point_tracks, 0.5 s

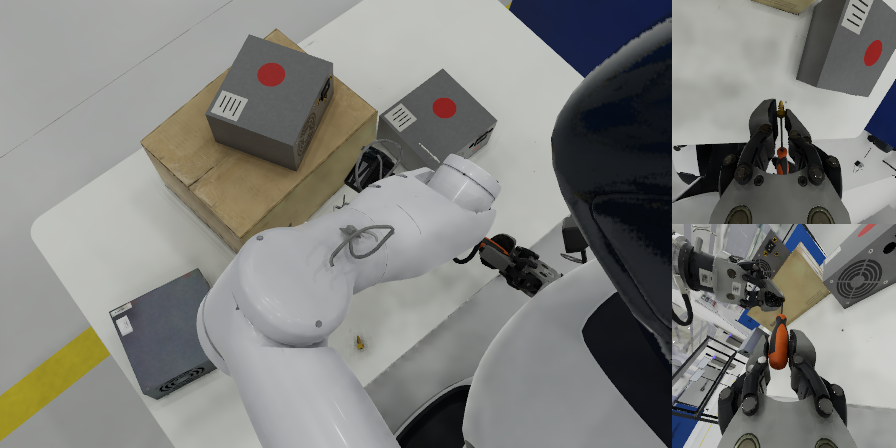R 239 39 1021, -82 -56 14, 35 -27 90, 24. L 132 -36 1028, -3 -7 100, 55 -83 -4, 9. Camera 1082, 0 -36 -93
0: (554.7, 293.3, 1.004)
1: (486.6, 253.5, 1.001)
2: (490.4, 245.0, 1.041)
10: (432.9, 204.2, 0.908)
11: (424.7, 193.5, 1.027)
12: (414.5, 208.7, 1.029)

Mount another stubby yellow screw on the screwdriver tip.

0: (552.3, 291.9, 1.004)
1: (485.5, 249.5, 1.012)
2: (487.3, 245.6, 1.030)
10: (433.0, 204.1, 0.908)
11: (429.0, 187.3, 1.027)
12: (411.2, 213.9, 1.029)
